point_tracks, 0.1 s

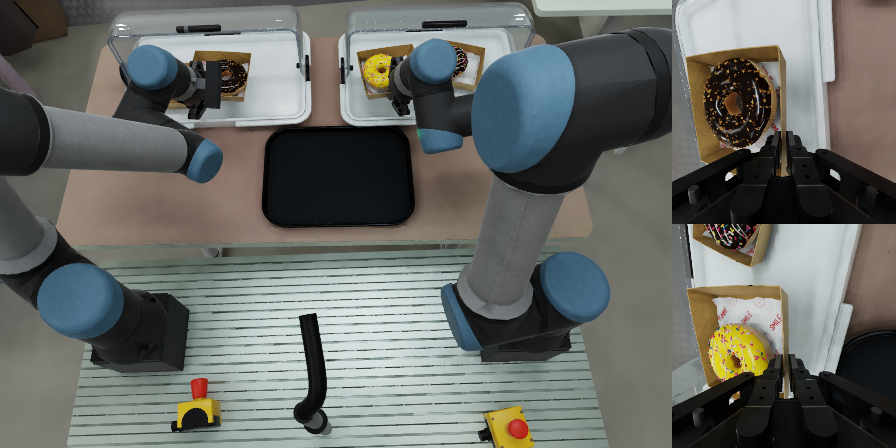R 130 -304 1105, -14 -8 99, 14 98 10, 7. L -305 -298 1114, 6 -8 99, -6 99 9, 7. Camera 975, -2 -42 -91
0: (407.2, 81.4, 0.986)
1: (391.6, 86.7, 1.103)
2: (393.1, 98.5, 1.106)
10: (186.3, 85.9, 0.994)
11: (205.3, 102.2, 1.115)
12: (205.7, 90.5, 1.112)

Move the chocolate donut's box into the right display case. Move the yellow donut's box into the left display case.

0: (397.6, 85.3, 0.940)
1: (385.4, 92.1, 1.059)
2: (386.0, 104.5, 1.060)
10: (163.6, 81.7, 0.954)
11: (183.9, 101.2, 1.074)
12: (183.4, 89.0, 1.073)
